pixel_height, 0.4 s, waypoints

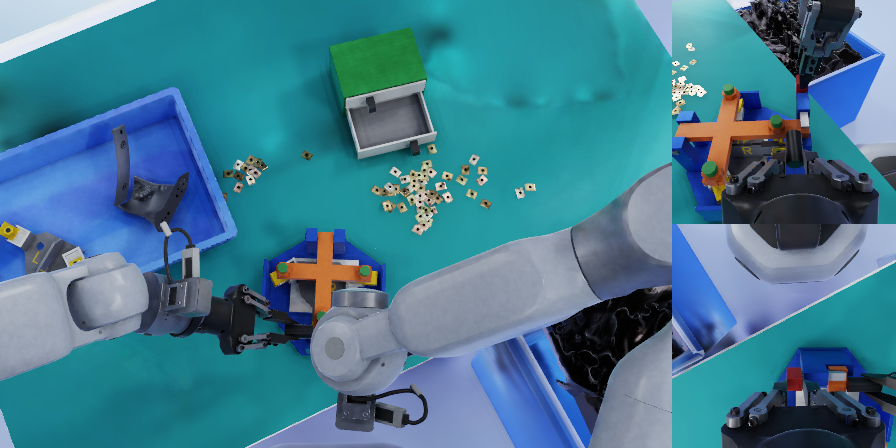R 34 1149 177, 2 98 17, -100 1 4, 18. L -59 1179 196, 71 70 -3, -5 0 -100, 19. Camera 1254, 0 96 29, 100 0 0

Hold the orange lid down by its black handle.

R361342105499501502513 L293332074500499501521
